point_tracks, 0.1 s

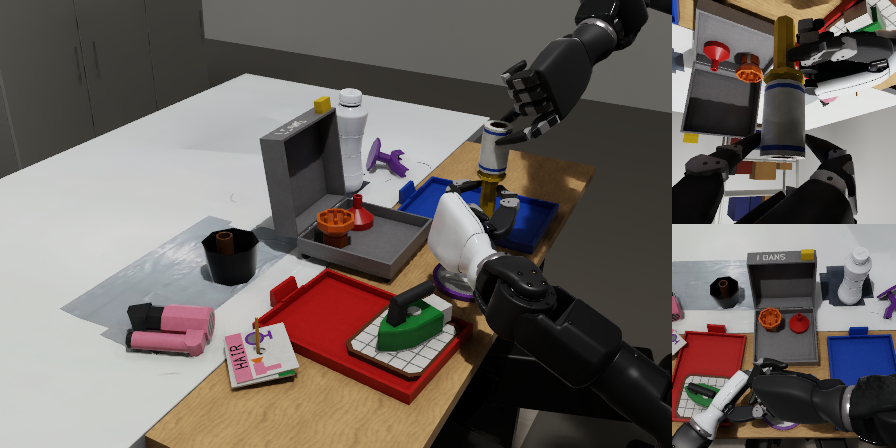R 210 -114 943, -79 52 33, -4 50 -86, 34, tips 21 65 204, 17 121 203, 3 68 134, -20 76 137, -43 84 138. L 208 -52 979, 51 -64 58, -85 -28 43, 18, tips 6 91 184, 9 133 180, 20 97 133, 42 104 129, 65 111 125. Camera 578, 1 -88 -48
0: (581.1, 82.6, 0.903)
1: (494.6, 128.1, 0.966)
2: (501.1, 144.6, 0.919)
3: (0.021, 0.065, 0.204)
4: (0.017, 0.121, 0.203)
5: (0.003, 0.068, 0.134)
6: (-0.020, 0.076, 0.137)
7: (-0.043, 0.084, 0.138)
10: (452.9, 243.5, 0.910)
11: (476.5, 181.9, 0.988)
12: (503.0, 189.2, 0.971)
13: (0.006, 0.091, 0.184)
14: (0.009, 0.133, 0.180)
15: (0.020, 0.097, 0.133)
16: (0.042, 0.104, 0.129)
17: (0.065, 0.111, 0.125)

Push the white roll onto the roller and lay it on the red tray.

0: (579.8, 89.1, 0.907)
1: (495.0, 136.1, 0.967)
2: (500.1, 149.7, 0.929)
10: (452.0, 241.6, 0.908)
11: (479.6, 181.4, 0.984)
12: (499.1, 187.0, 0.972)
14: (0.010, 0.133, 0.180)
